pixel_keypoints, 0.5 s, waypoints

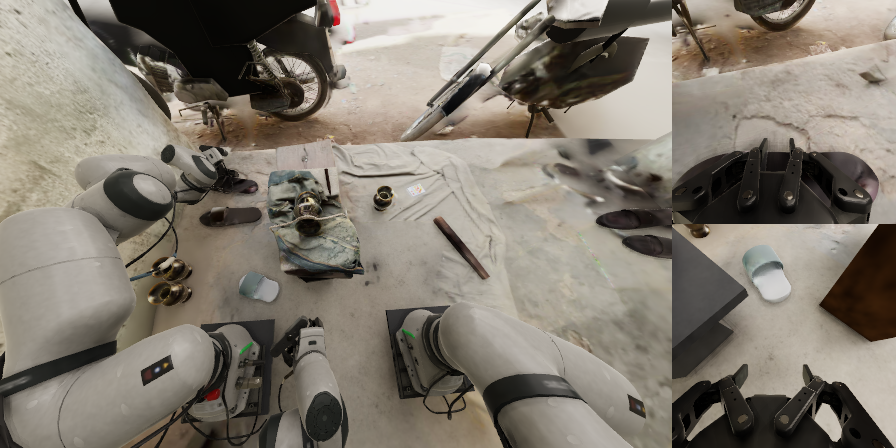R -125 383 675, -30 8 95, 72 -63 28, 89. L -552 -264 1010, 12 -5 99, 98 18 -11, 40. Camera 864, 5 -41 -91

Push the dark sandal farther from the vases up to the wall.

R470686500453679497478639502 L371431459393441467382440463
